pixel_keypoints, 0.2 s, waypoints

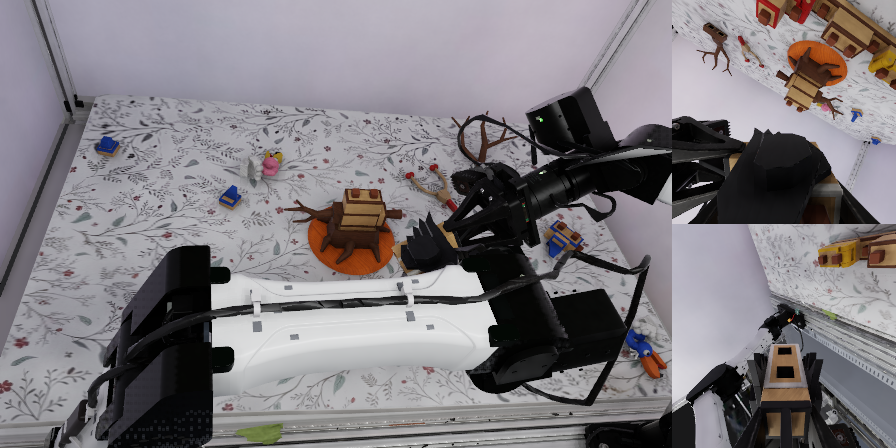R 153 13 595, -89 45 4, 40 74 54, 30. L 117 55 565, -10 -32 94, -89 45 5, 63. Camera 699, 15 -62 -77

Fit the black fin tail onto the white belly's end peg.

R706449501617495506624528495 L632640501568584500621545501
